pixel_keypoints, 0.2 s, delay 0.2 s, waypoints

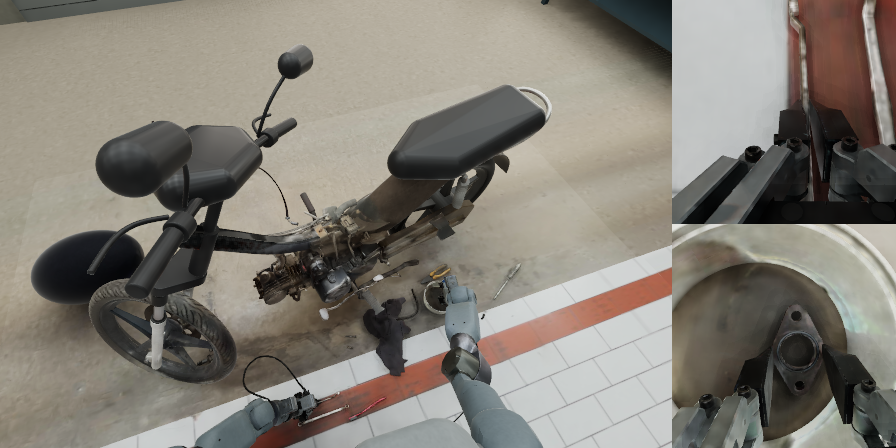R 493 337 1524, 11 21 97, 97 -23 -5, 34. L -63 675 1272, 60 25 76, 33 79 -52, 5. Camera 1493, 0 -55 -83

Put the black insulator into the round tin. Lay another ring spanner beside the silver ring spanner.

R614611502605612501610610502 L463772500484767503483761498
